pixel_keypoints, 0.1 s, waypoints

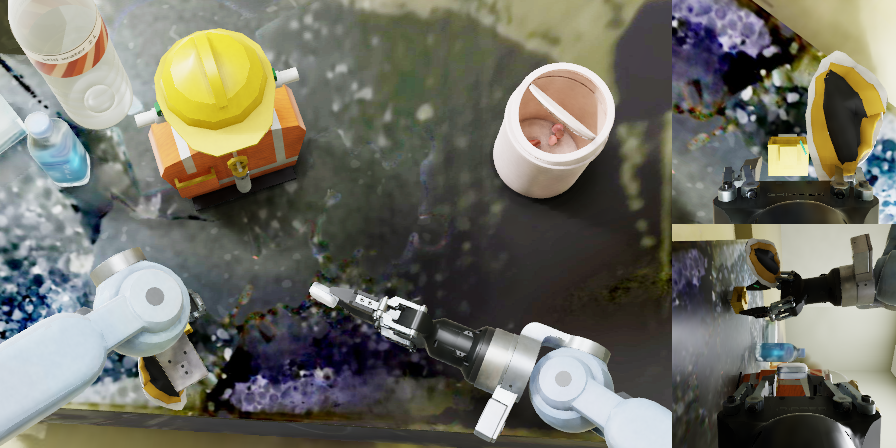R 4 89 1121, -91 -36 20, -8 -34 -94, 34. L -223 133 1218, -9 16 98, -85 49 -16, 61. Camera 1231, 0 -31 -95

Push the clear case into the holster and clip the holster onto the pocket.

R593665500504610486503604514 L326642507307675506363625506
